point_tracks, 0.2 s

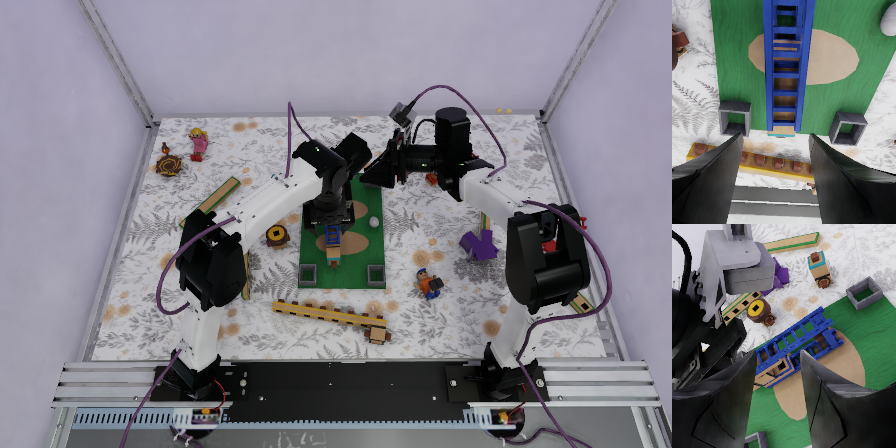R 67 -112 929, -95 -8 30, 30 -51 81, 34. L -16 10 950, -1 29 96, 100 -8 4, 53. Camera 944, -1 -51 -86
0: (423.3, 174.8, 0.893)
1: (364.0, 177.4, 0.907)
2: (369.9, 167.2, 0.951)
10: (328.8, 211.1, 0.835)
11: (345.4, 227.2, 0.952)
12: (312.4, 230.0, 0.949)

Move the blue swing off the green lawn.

0: (418.3, 173.9, 0.868)
1: (357.8, 178.1, 0.894)
2: (367.9, 171.4, 0.945)
10: (309.4, 211.1, 0.797)
11: (328.8, 221.0, 0.917)
12: (294.5, 223.9, 0.914)
